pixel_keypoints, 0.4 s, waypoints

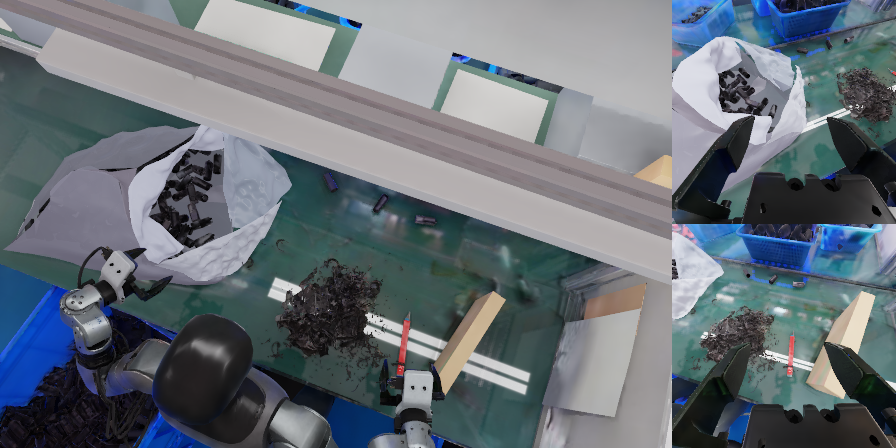R 143 282 914, 4 -59 81, 100 8 1, 82. L -385 88 984, 57 -40 72, 72 66 -20, 82. Camera 1181, -1 -30 -95

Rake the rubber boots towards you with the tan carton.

R589820515578734531622777513
